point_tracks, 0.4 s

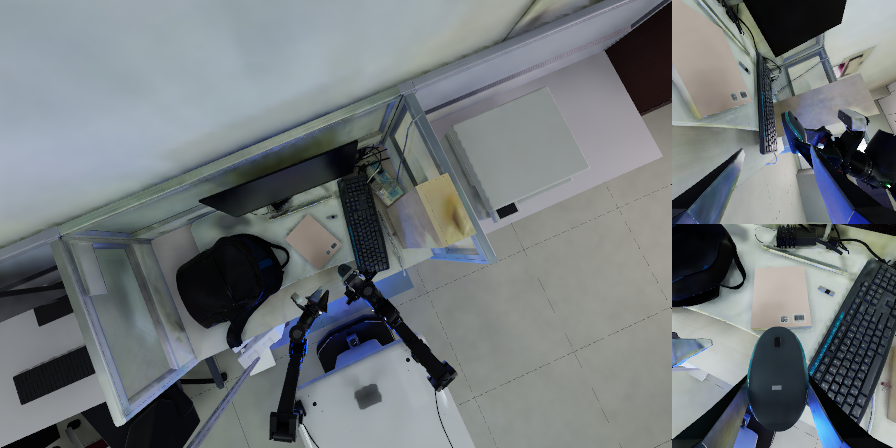R 62 215 1127, -51 -38 77, 67 -73 8, 59. L -51 274 1127, 50 -84 21, 34 -4 -94, 79. Camera 1339, 0 -9 -100
0: (368.8, 294.0, 1.035)
1: (344.6, 284.2, 1.124)
2: (357.7, 269.6, 1.130)
10: (308.1, 318.6, 1.102)
11: (327.2, 294.0, 1.081)
12: (319.8, 289.3, 1.174)

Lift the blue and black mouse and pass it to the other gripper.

0: (368.9, 293.8, 1.031)
1: (346.1, 282.0, 1.121)
2: (356.1, 270.8, 1.125)
10: (309.1, 314.6, 1.104)
11: (329.8, 292.8, 1.072)
12: (326.9, 288.5, 1.169)
